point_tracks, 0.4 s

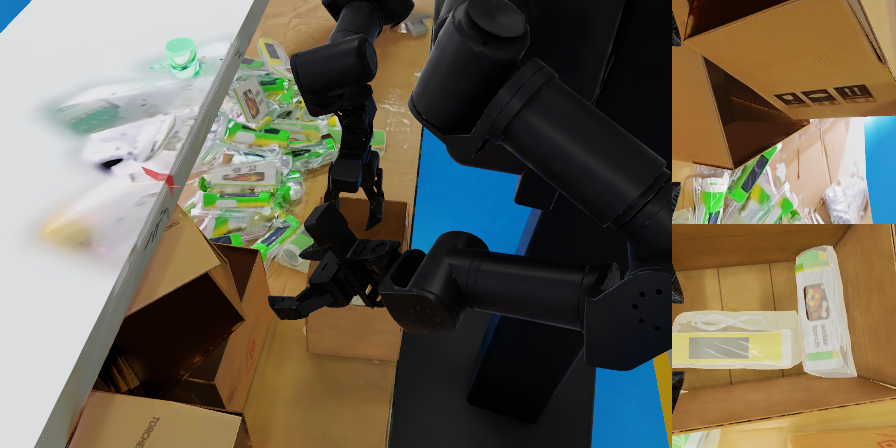R 33 4 1175, -2 77 64, -98 -15 15, 53. L -96 92 1007, -72 8 69, 47 -67 57, 95. Camera 1082, 0 -65 -76
0: (355.4, 176.1, 1.098)
1: (371.1, 228.7, 1.170)
2: (334.8, 223.1, 1.181)
10: (329.4, 276.8, 0.925)
11: (296.3, 254.7, 1.040)
12: (260.3, 303.6, 0.975)

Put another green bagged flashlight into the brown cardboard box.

0: (347.9, 133.7, 1.104)
1: (359.9, 190.5, 1.174)
2: (324.7, 181.3, 1.188)
10: (329.3, 276.8, 0.924)
11: (296.3, 254.7, 1.040)
12: (260.3, 303.6, 0.975)
